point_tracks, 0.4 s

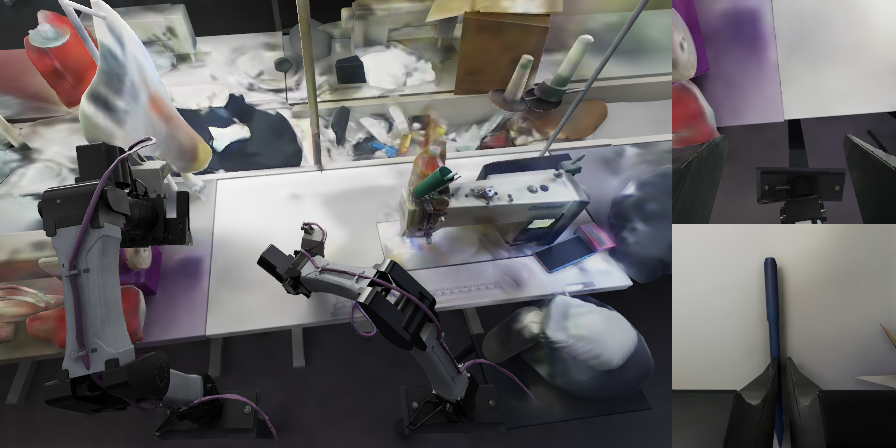R -62 139 970, 20 -15 97, 97 18 -17, 6. L -343 32 698, 0 9 100, 100 -4 1, 87. Camera 901, -1 -56 -83
0: (301.8, 287.3, 0.854)
1: (309.8, 272.2, 0.972)
2: (318.7, 274.2, 0.968)
10: (132.5, 236.6, 0.578)
11: (193.6, 238.5, 0.698)
12: (140.9, 240.8, 0.697)

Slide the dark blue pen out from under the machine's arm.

0: (301.5, 286.3, 0.852)
1: (306.2, 270.3, 0.971)
2: (321.4, 273.7, 0.964)
10: (132.5, 236.6, 0.578)
11: (193.6, 238.5, 0.698)
12: (140.9, 240.7, 0.697)
